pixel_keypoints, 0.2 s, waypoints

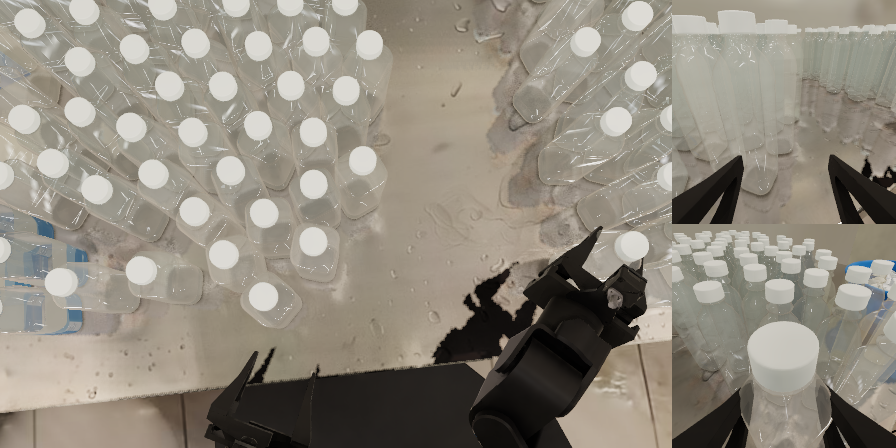R 294 28 711, 59 -70 40, 79 60 -12, 47. L -61 165 750, 34 -91 23, 94 34 -7, 65. Camera 872, 0 -16 -99

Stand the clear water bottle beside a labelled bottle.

R716727456723547456774582463 L416870489506758488435700490
